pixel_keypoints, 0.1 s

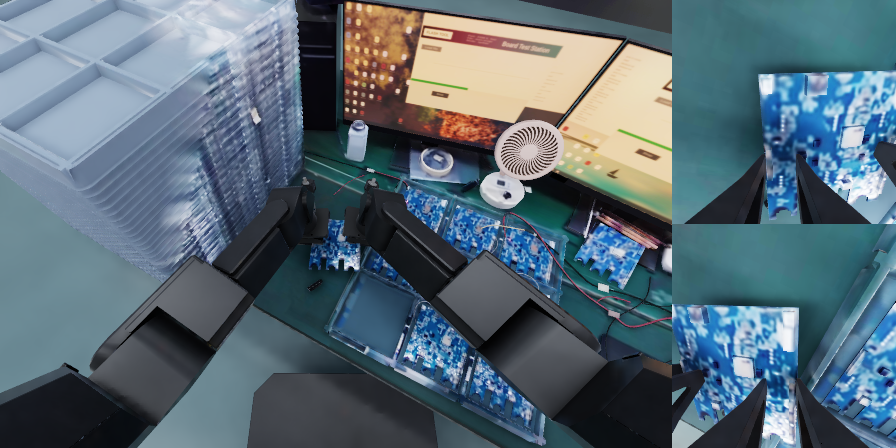R 48 37 690, -22 41 89, 97 19 15, 23. L -47 38 696, 21 46 86, 97 -4 -22, 23. Base. Camera 677, 0 -51 -86

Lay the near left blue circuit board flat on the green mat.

R538491500513521501529526499 L464487500488524501472525499 B508495512
